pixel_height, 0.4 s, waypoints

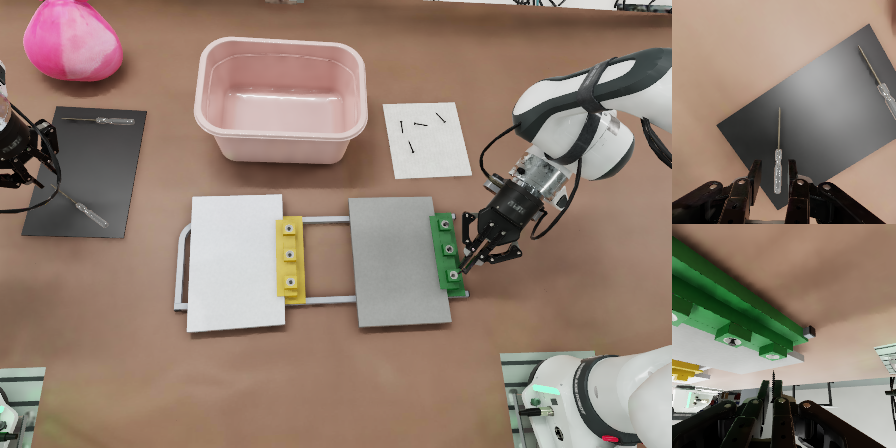R 325 773 236, -51 56 -65, 80 2 -60, 5. L -443 742 371, 0 100 0, 56 -1 83, 27. Camera 859, 9 92 37, 99 -10 0

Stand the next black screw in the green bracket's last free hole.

R464265080499501498495 L044175118500500500501
